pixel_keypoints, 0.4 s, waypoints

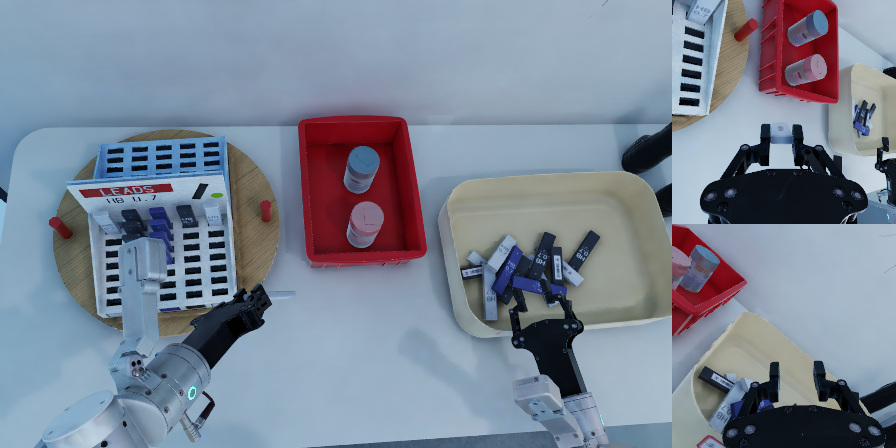R 269 97 769, -20 -91 36, 76 -38 -53, 31. L -105 89 678, 33 -39 86, 85 -27 -45, 19. Camera 868, 10 -35 -93

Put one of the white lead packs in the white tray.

R762678478716569516757554528 L286664468344585496324591478
